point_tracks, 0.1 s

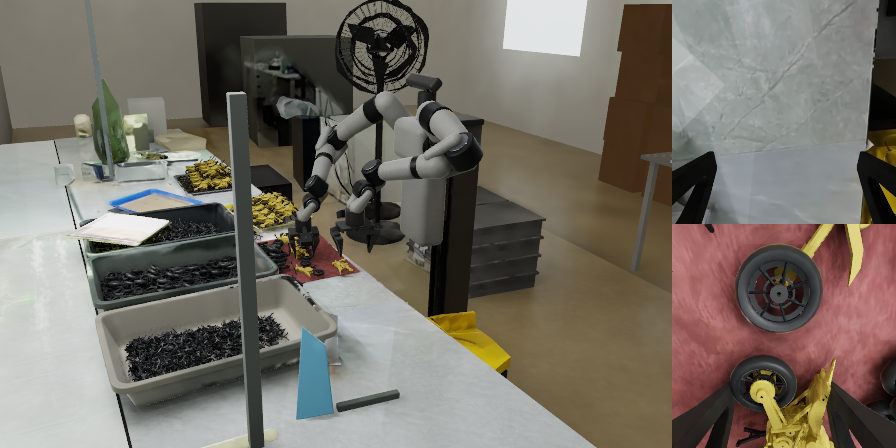R -112 106 2067, 0 94 35, -99 6 -15, 57. L 56 82 1780, 1 93 36, 95 -13 30, 89. Camera 829, 0 -94 -34
0: (303.3, 222.1, 2.026)
1: (315.0, 253.6, 2.073)
2: (293.1, 255.1, 2.062)
10: (354.8, 213.8, 1.736)
11: (371.5, 248.7, 1.796)
12: (337.5, 253.7, 1.763)

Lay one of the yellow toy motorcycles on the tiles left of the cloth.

0: (303.3, 217.2, 2.018)
1: (314.1, 248.9, 2.065)
2: (294.4, 250.3, 2.055)
